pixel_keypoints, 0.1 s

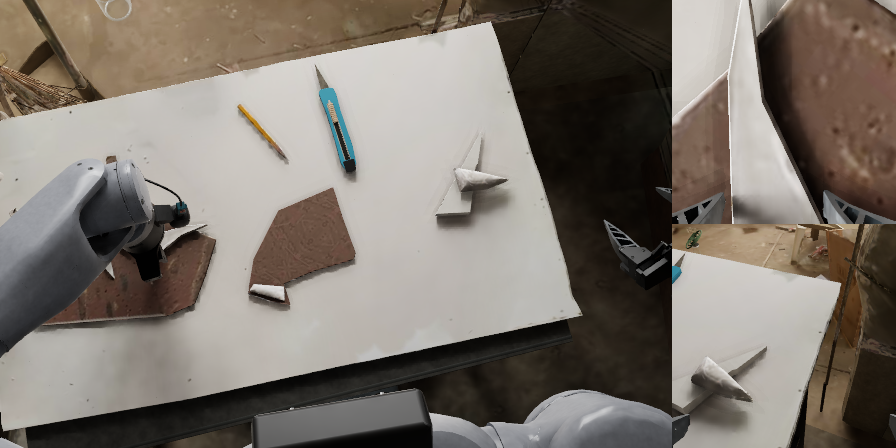R 374 -17 923, -41 -55 72, 86 -51 10, 78. L -275 31 1114, 0 22 98, 29 93 -21, 38. Camera 1118, 0 -21 -98

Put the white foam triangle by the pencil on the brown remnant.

L297506502322553503315510500
